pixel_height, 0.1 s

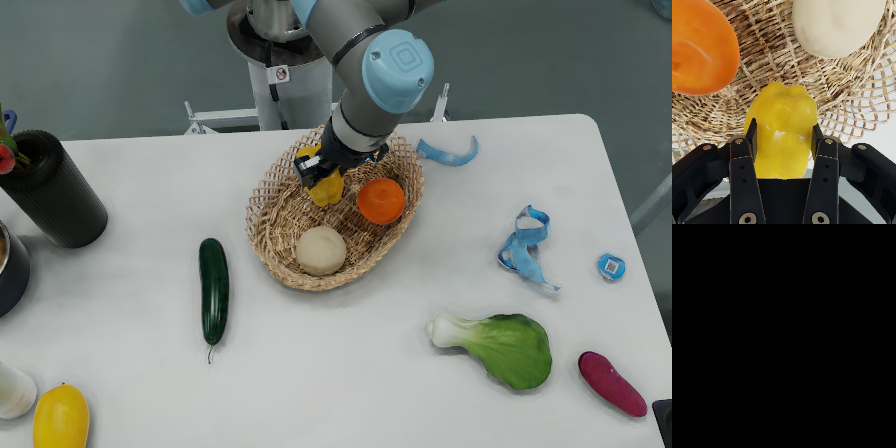R -13 766 486, -28 95 15, -84 -17 -51, 47. Camera 858, 1 88 47, 100 -1 0

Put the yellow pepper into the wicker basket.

R324186063501499500464
